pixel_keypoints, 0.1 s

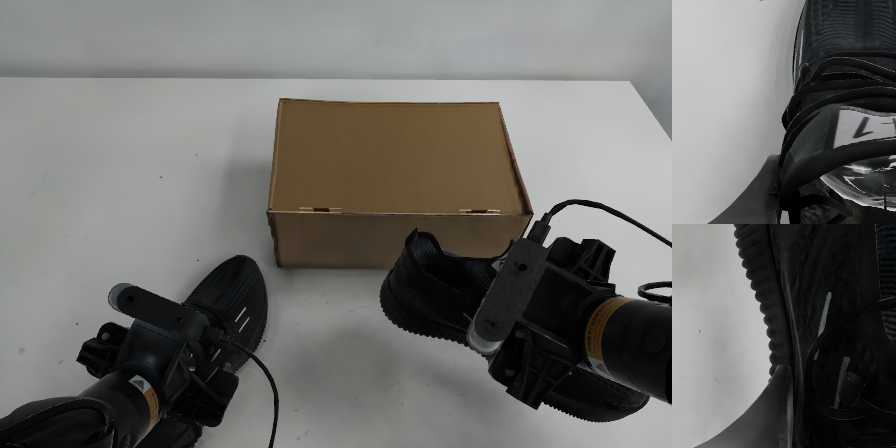R 169 80 460, -17 3 99, 50 -86 11, 82. L -166 142 518, 2 -2 100, 92 39 -1, 90. Camera 564, 1 -62 -78

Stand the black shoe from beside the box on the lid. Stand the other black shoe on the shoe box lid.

R828558298686591357720496349 L298760500376716500317677500
